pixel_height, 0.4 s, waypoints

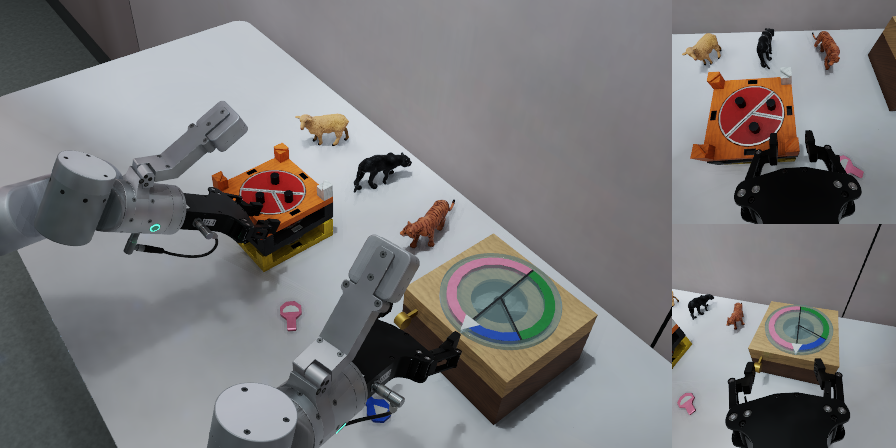R 79 562 423, 57 37 73, 80 -2 -60, 71. L -100 619 640, 65 57 50, 61 -1 -79, 33. Camera 717, 0 70 71, 100 0 0

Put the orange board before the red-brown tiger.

R415326154 L259220092500500501499
